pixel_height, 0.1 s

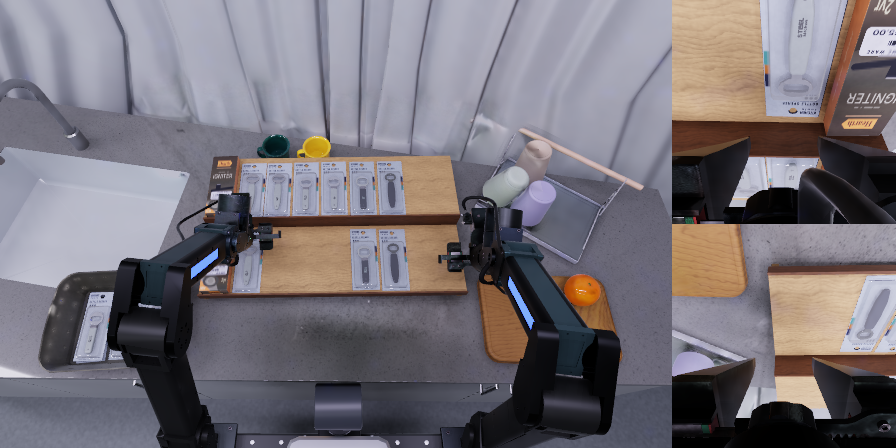R 283 859 374, 0 90 43, -100 0 1, 58. L -218 909 452, -1 88 47, -100 1 -3, 57. Camera 1035, -1 88 47, 100 1 0

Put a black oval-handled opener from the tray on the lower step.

R470258176500500500499 L236244124498501500499
